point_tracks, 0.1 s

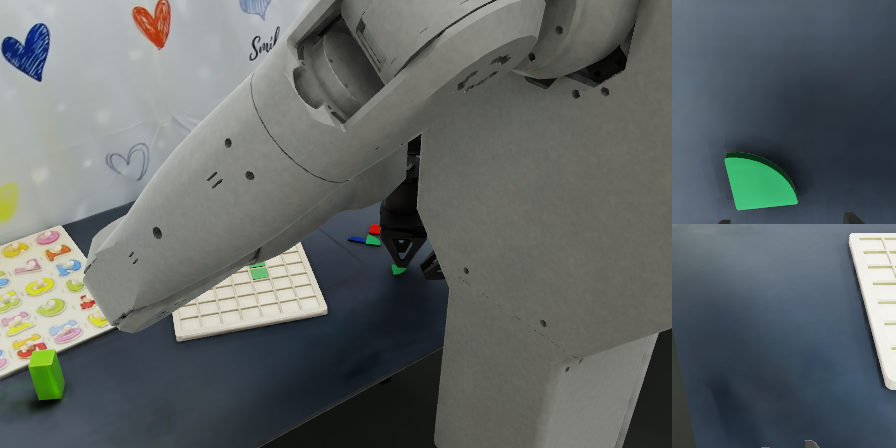R 127 60 1054, -91 42 -1, -26 -55 79, 10. L 100 45 1203, 1 82 58, -10 58 -81, 34. Camera 779, 0 -81 -58
0: (512.8, 231.1, 1.054)
1: (435.3, 275.6, 1.041)
2: (427.2, 262.0, 1.066)
10: (404.5, 187.1, 1.134)
11: (401.0, 264.6, 1.181)
12: (402.0, 242.8, 1.225)

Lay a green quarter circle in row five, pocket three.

0: (512.8, 231.0, 1.054)
1: (435.4, 275.6, 1.042)
2: (427.3, 262.0, 1.066)
10: (401.8, 188.4, 1.136)
11: (400.3, 265.4, 1.184)
12: (397.5, 242.9, 1.229)
